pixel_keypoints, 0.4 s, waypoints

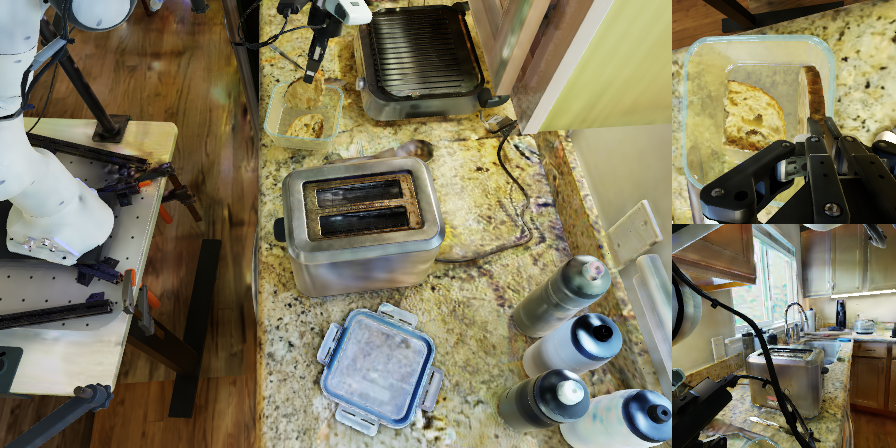R -61 -332 1069, -31 65 70, 8 -71 70, 8. Camera 883, -1 -46 -89

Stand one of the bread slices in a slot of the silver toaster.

R493158360481249383482241379
